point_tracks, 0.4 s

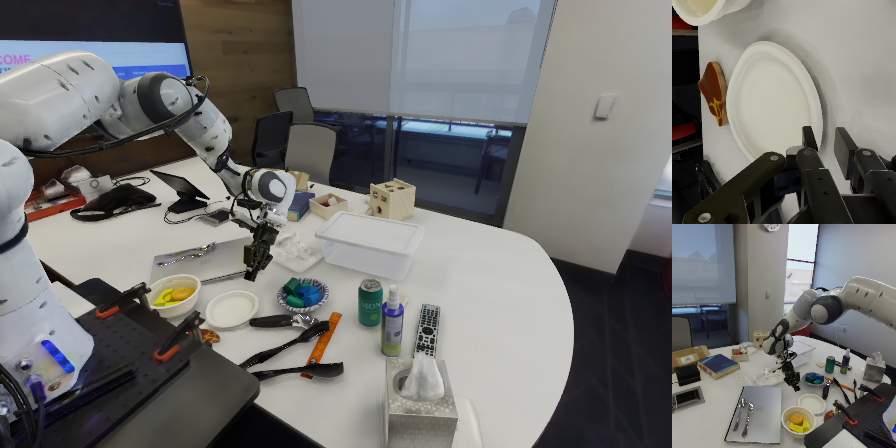R -264 162 1005, -30 93 -22, 32 31 90, 21. Camera 649, -2 -89 -46
0: (263.8, 240.1, 1.032)
1: (246.5, 275.6, 0.987)
2: (253.8, 277.8, 1.024)

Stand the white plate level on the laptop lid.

0: (266.4, 240.2, 1.029)
1: (248.8, 275.4, 0.981)
2: (256.2, 278.1, 1.017)
